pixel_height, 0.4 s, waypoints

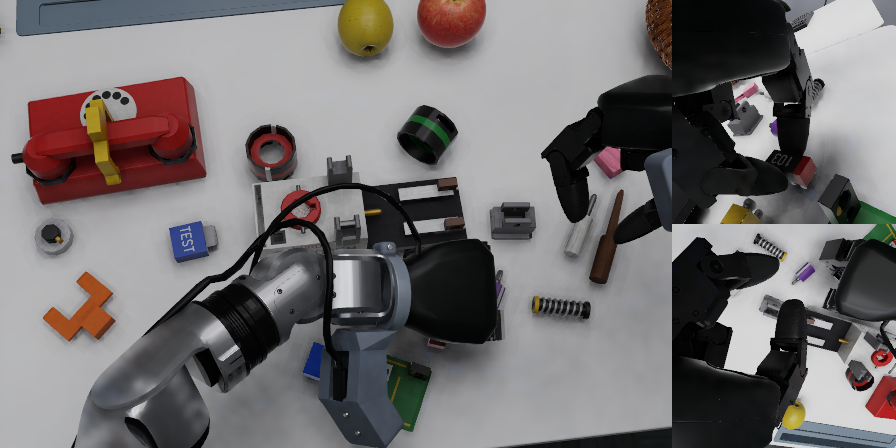R 201 591 216, -18 83 -53, -81 18 56, 25, tips 4 68 127, 3 99 122, -41 42 60. L 97 754 175, 3 98 18, -98 -1 21, 14, tips 7 -73 117, 3 -102 124, -40 -49 61. Camera 776, 0 94 34, 100 0 0

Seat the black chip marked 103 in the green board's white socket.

R547289132483493479506t500500500i500499500 L412343061500507498486
